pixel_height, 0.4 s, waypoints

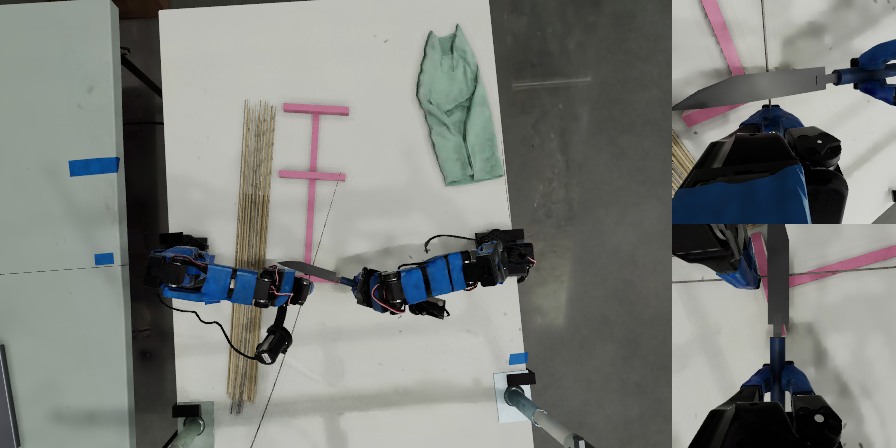R 55 717 -73, -27 96 -5, 29 13 95, 15. L -39 727 -84, 40 91 -7, 86 -40 -30, 3. Camera 809, 1 100 6, 100 -1 0

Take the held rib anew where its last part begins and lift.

R359290079498502502485 L311287080500500500497
